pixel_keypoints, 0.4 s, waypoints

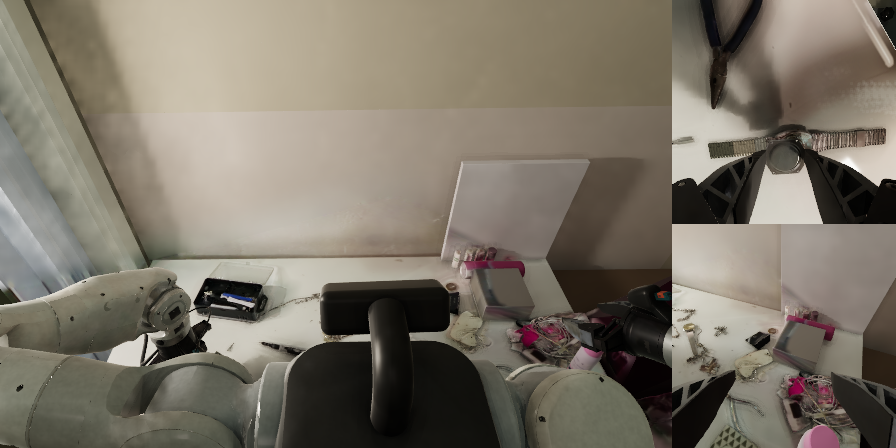R 454 169 748, -30 -7 95, 92 -27 27, 80. L -316 316 898, 0 75 66, -61 52 -60, 31. Camera 876, -1 -75 -67

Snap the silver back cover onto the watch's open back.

L338671498344729500360707496
